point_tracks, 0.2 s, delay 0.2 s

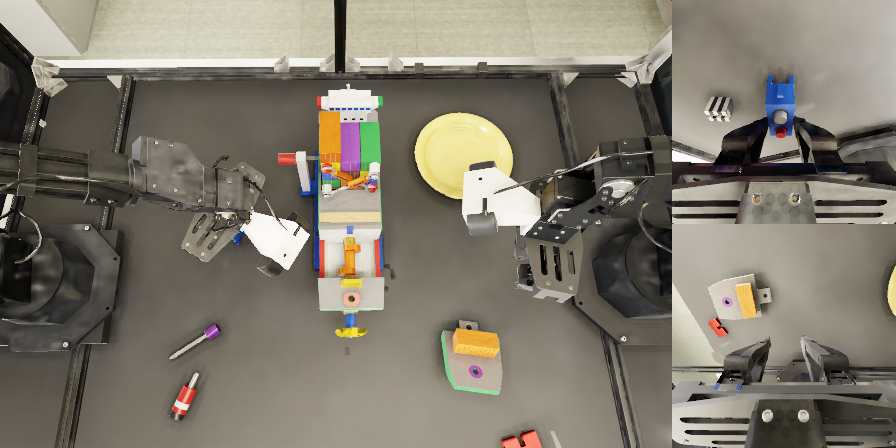R 251 60 552, -4 52 85, 20 -83 52, 42. L -189 -9 667, -29 13 95, -50 82 -27, 32. Camera 684, -1 -32 -95
0: (567.0, 221.7, 0.450)
1: (521.6, 289.0, 0.536)
2: (520.2, 248.6, 0.568)
10: (223.1, 205.6, 0.553)
11: (211.7, 231.7, 0.660)
12: (229.8, 205.9, 0.674)

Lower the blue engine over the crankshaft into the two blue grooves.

0: (567.0, 221.7, 0.450)
1: (521.7, 289.1, 0.536)
2: (520.2, 248.5, 0.568)
10: (220.2, 199.3, 0.531)
11: (216.7, 219.2, 0.642)
12: (224.1, 209.0, 0.648)
